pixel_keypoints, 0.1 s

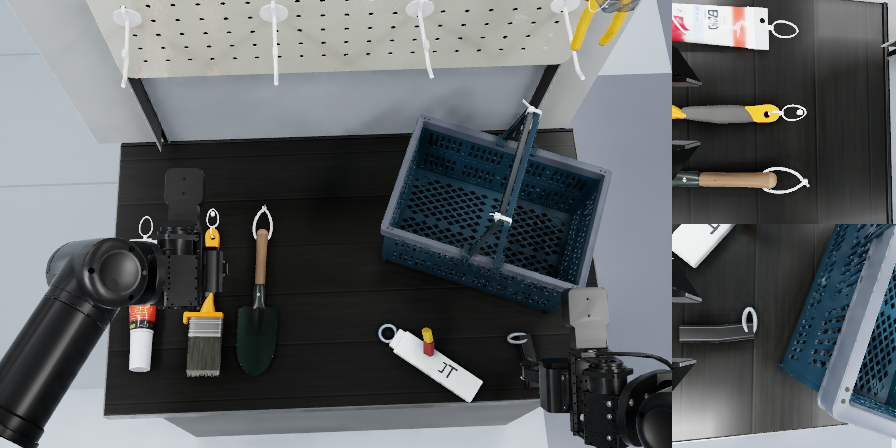R 294 201 1094, -4 1 100, 99 -11 4, 40. L -195 65 1143, -1 7 100, 100 -3 1, 43. Camera 1186, 0 -35 -94

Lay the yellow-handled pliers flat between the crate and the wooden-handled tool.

R739741498687719499732712499 L352566500390566500344569500
